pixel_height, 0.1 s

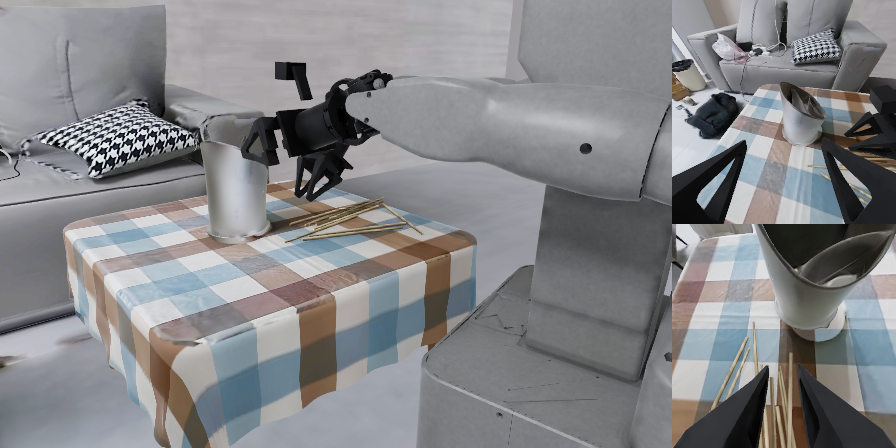R -60 264 943, -49 74 -46, -63 7 77, 34. L -105 141 770, -74 37 56, 61 3 79, 89. Camera 329, 0 33 94, 100 0 0

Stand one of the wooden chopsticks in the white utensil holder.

R301200053498502500501
